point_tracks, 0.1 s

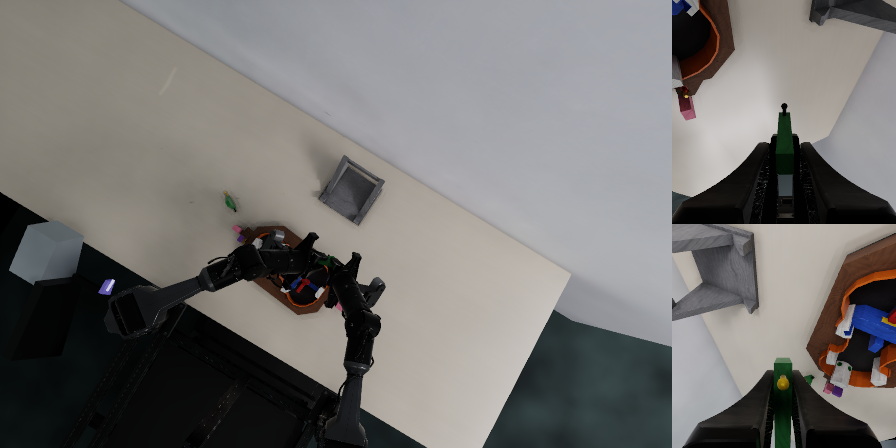R -5 106 1114, -31 -51 80, -45 82 35, 11. L -42 95 1093, 67 5 74, 45 -82 -36, 24. Camera 1314, -1 -8 -100
0: (349.3, 294.1, 1.018)
1: (336.8, 259.9, 1.109)
2: (331.5, 269.1, 1.119)
10: (284.1, 261.8, 1.004)
11: (323.3, 254.1, 1.085)
12: (315.8, 267.5, 1.101)

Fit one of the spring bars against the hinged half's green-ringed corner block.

0: (349.3, 294.1, 1.018)
1: (335.9, 261.5, 1.110)
2: (332.4, 267.5, 1.117)
10: (286.8, 261.8, 1.010)
11: (325.8, 254.1, 1.090)
12: (318.3, 267.6, 1.106)
